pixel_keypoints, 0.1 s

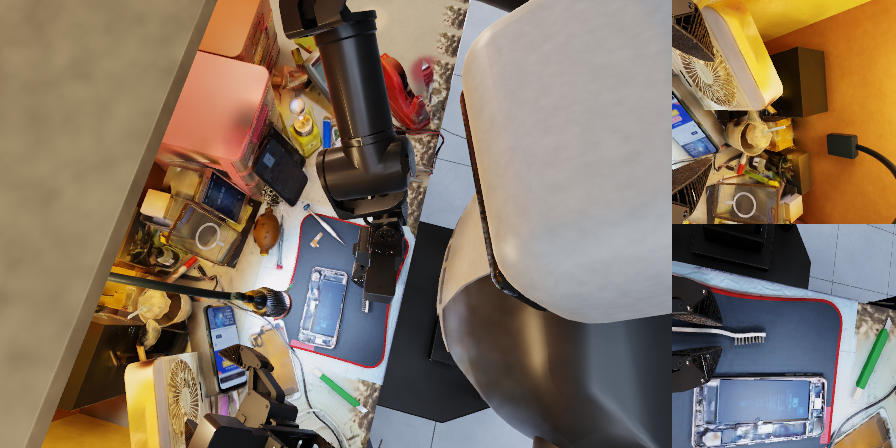R 69 124 857, -7 58 81, -99 -15 3, 20. L -193 231 603, -73 -16 66, 40 -89 23, 92. Camera 884, 0 -24 -97

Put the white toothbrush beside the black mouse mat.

R545541504543589503526586503
